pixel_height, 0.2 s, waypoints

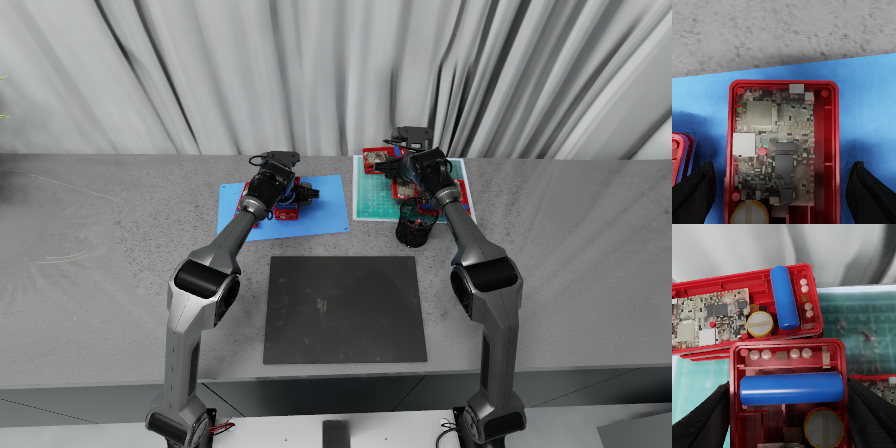R 186 739 668, -4 75 66, 100 5 0, 60. L -111 788 616, -1 84 55, 100 1 -1, 75. Camera 821, 2 83 56, 100 -2 0

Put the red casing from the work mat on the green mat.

R401169078497501502488 L287195035500500500499
